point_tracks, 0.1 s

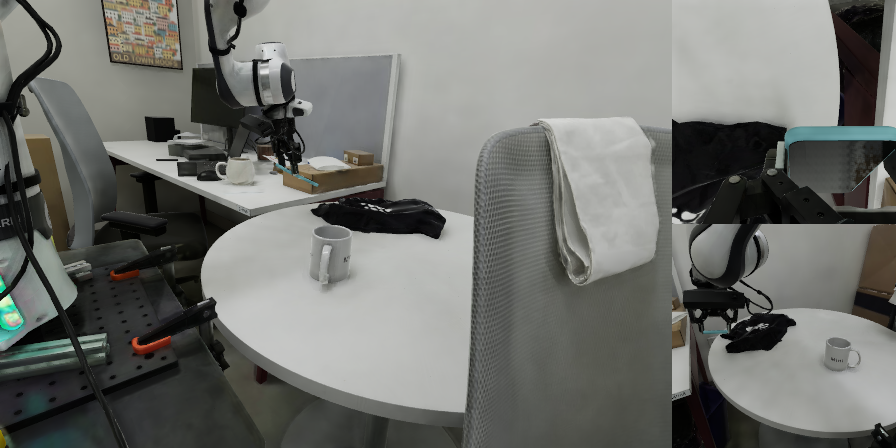R -143 -165 1038, 6 83 56, -61 -41 68, 72. Camera 342, 6 -94 -34
0: (283.2, 131.2, 0.971)
1: (297.0, 174.5, 1.007)
2: (281.4, 165.3, 1.069)

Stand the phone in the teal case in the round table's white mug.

0: (285.9, 122.8, 0.921)
1: (292.0, 167.9, 0.963)
2: (283.4, 162.6, 0.999)
